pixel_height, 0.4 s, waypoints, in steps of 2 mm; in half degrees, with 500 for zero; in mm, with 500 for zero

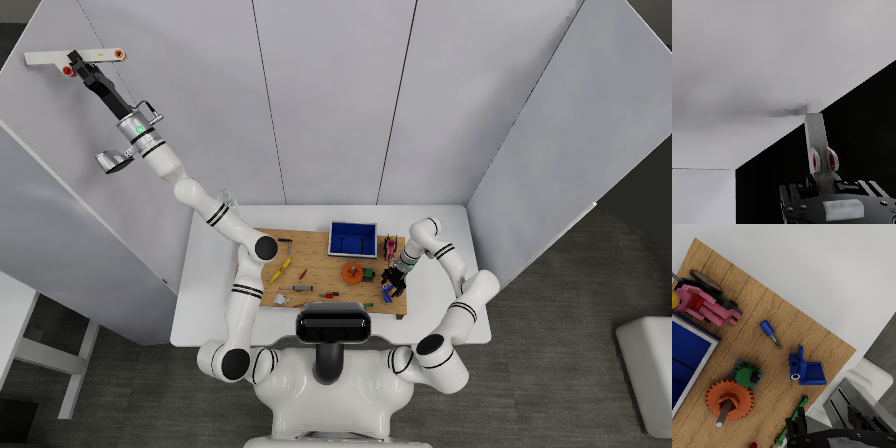R 210 1297 473, -21 96 -19, 54 -5 -84, 53. L -497 541 665, -58 -62 53, 16 -73 -67, 22. Camera 1510, 2 87 48, 100 -2 0

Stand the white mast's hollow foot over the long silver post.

R390287107500500500499 L067070475498495491478
